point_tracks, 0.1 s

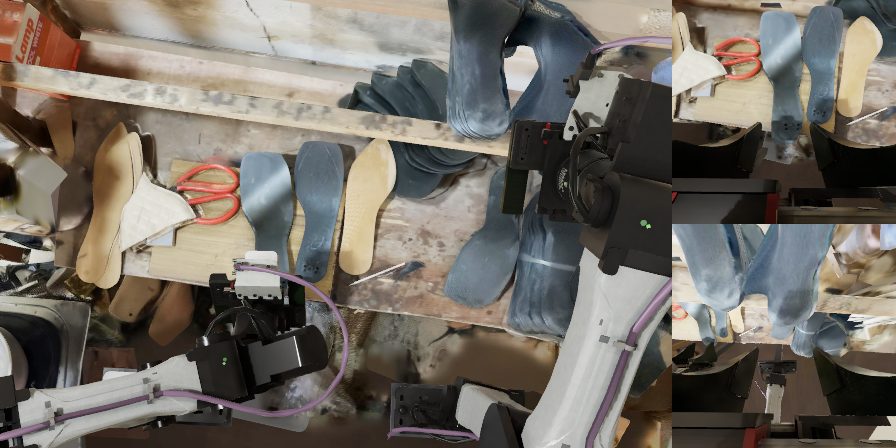R 251 -39 700, 4 -29 96, 100 7 -2, 87. L -109 90 917, 1 -71 71, 100 2 1, 77. Camera 983, 0 -24 -97
0: (587.3, 218.8, 0.585)
1: (504.6, 187.2, 0.701)
2: (596.5, 193.4, 0.699)
10: (257.3, 349.4, 0.832)
11: (296.7, 282.9, 0.917)
12: (233.4, 281.8, 0.917)

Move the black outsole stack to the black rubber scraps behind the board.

10: (258.1, 346.8, 0.844)
11: (296.5, 280.4, 0.928)
12: (233.9, 279.7, 0.927)
